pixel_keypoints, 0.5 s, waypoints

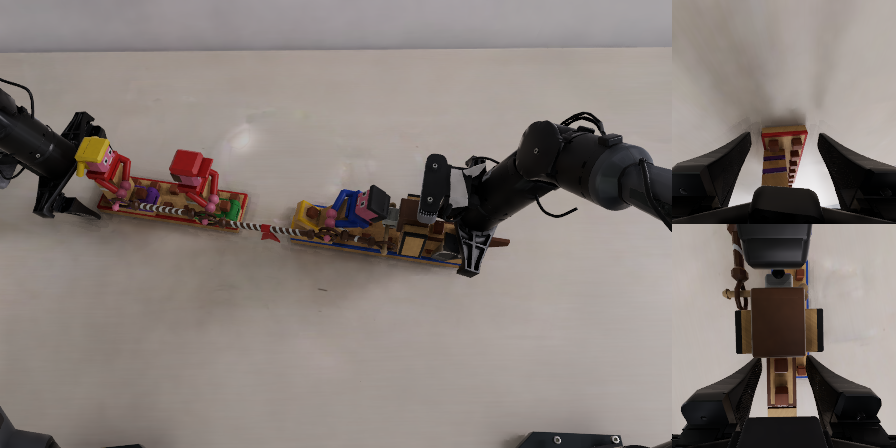R 148 13 708, -33 38 87, 18 -87 45, 57. L -364 -59 787, 33 41 85, 17 -91 37, 89. Camera 698, 0 -47 -88

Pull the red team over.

R654463506601557503606480506 L207386509282401508258497506
